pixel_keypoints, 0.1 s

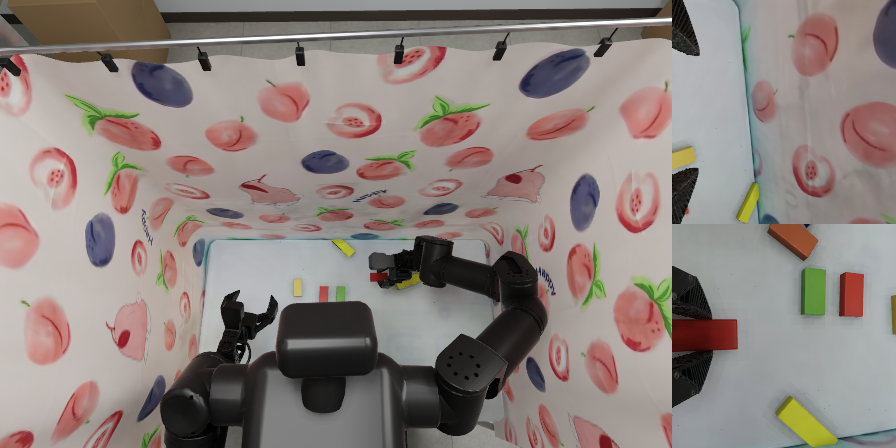R 152 182 1415, -35 32 88, -1 -94 34, 29. L -237 198 1236, 13 -56 82, 99 13 -7, 95. Camera 1448, -2 -34 -94

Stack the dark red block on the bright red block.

R552575496535587501536578494
